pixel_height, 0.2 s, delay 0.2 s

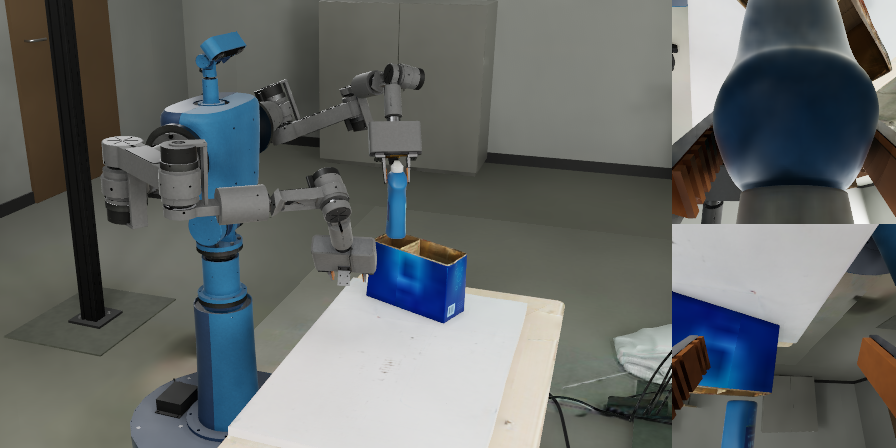R 29 718 1612, 9 77 64, -99 0 14, 68. L 160 570 1910, 4 85 -53, 100 0 7, 52. Camera 908, 0 34 94, 100 0 0

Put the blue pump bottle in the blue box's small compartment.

R348276190 L396190307500500500488
